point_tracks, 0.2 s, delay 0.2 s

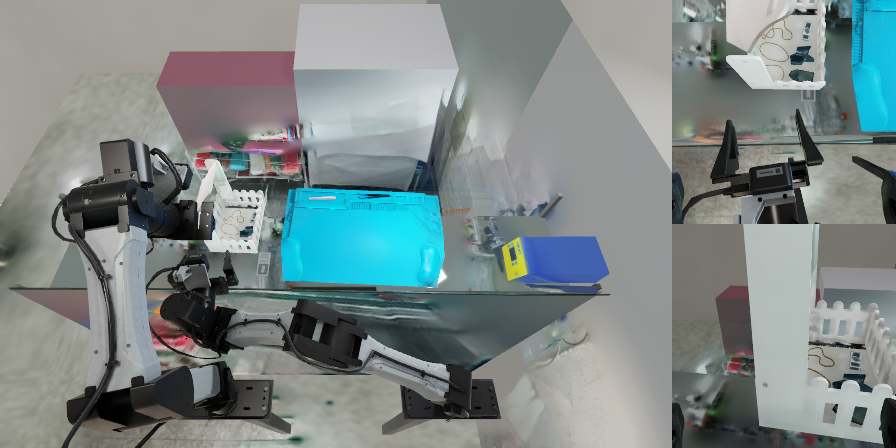R -316 84 885, -13 -79 60, 99 -12 5, 98. L -288 -1 692, 0 8 100, 100 2 0, 98. Camera 886, 0 -54 -84
0: (201.8, 303.4, 0.813)
1: (181.9, 261.3, 0.882)
2: (230.8, 255.1, 0.888)
10: (153.6, 216.9, 0.573)
11: (216.1, 223.8, 0.692)
12: (154.2, 222.7, 0.693)

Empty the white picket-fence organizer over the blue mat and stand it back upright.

0: (201.7, 297.2, 0.819)
1: (184.7, 255.3, 0.889)
2: (228.4, 250.1, 0.894)
10: (153.6, 216.9, 0.573)
11: (216.1, 223.7, 0.692)
12: (154.2, 222.7, 0.692)
